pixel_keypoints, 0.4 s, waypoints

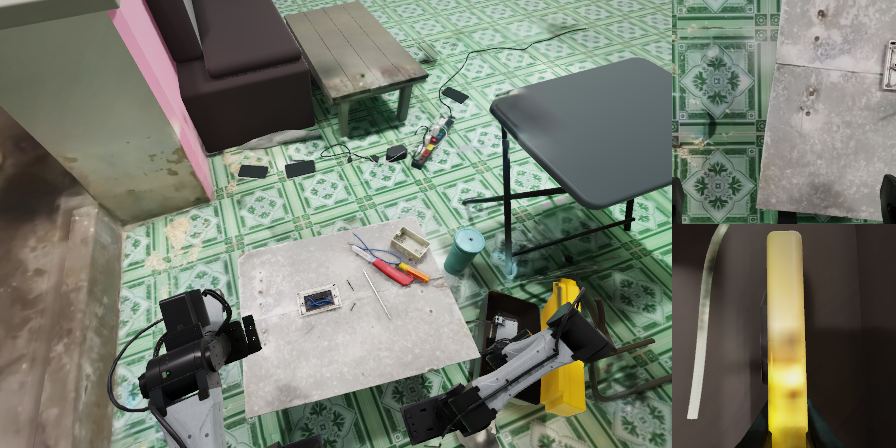R 553 401 1046, 46 14 88, 88 5 -47, 13. L -221 233 639, -11 19 97, 94 -30 16, 97. Camera 893, 0 -50 -86

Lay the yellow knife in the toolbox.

R668694503664683499671684504 L374691501420658502360691499
